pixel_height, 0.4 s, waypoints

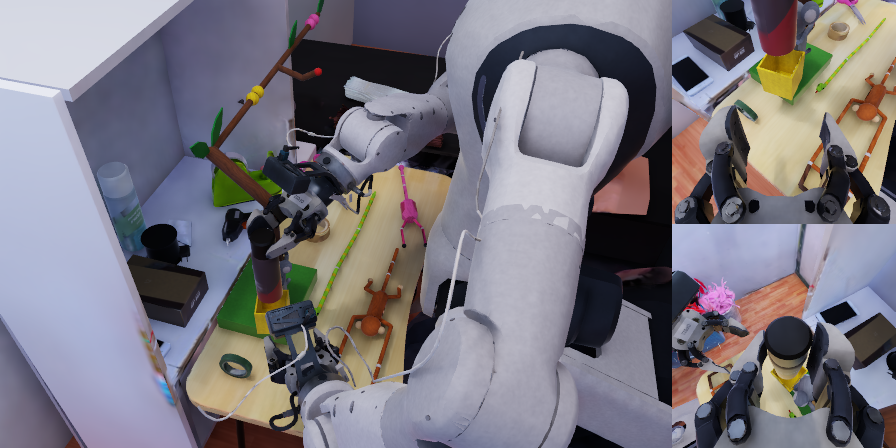R -118 674 663, -70 40 -59, -65 -3 76, 42. L -74 805 577, -36 34 87, 93 1 38, 75. Camera 957, 0 69 73, 100 0 0

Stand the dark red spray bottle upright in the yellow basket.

R264252264500500500458 L292341152500500500501
